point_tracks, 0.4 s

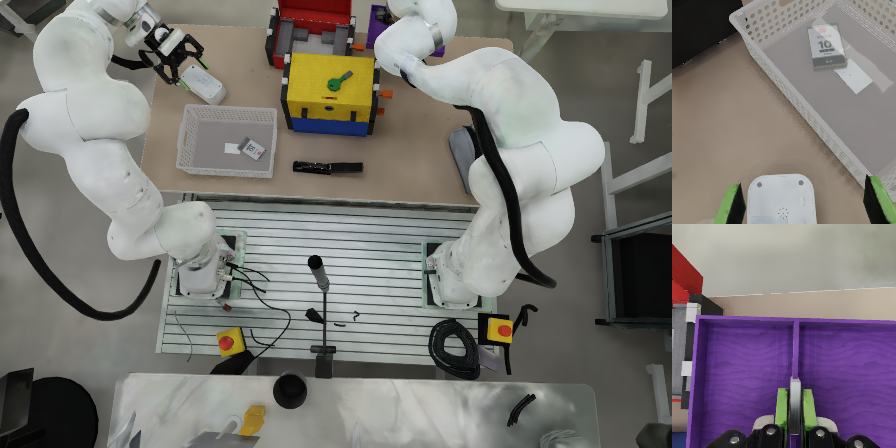R 173 -559 1083, 6 -25 97, 99 12 -3, 8. L -412 -432 1160, 54 56 62, -60 78 -18, 80. Camera 1164, 0 -22 -98
0: (402.4, 11.9, 0.967)
1: (392.8, 23.6, 1.083)
2: (402.6, 24.7, 1.082)
10: (165.9, 45.7, 1.085)
11: (187.4, 91.7, 1.151)
12: (209.6, 68.0, 1.168)

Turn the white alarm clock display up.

0: (402.4, 11.9, 0.967)
1: (394.1, 23.8, 1.083)
2: (401.3, 24.5, 1.082)
10: (157.2, 36.1, 1.111)
11: (179.2, 81.5, 1.169)
12: (201.3, 58.7, 1.187)
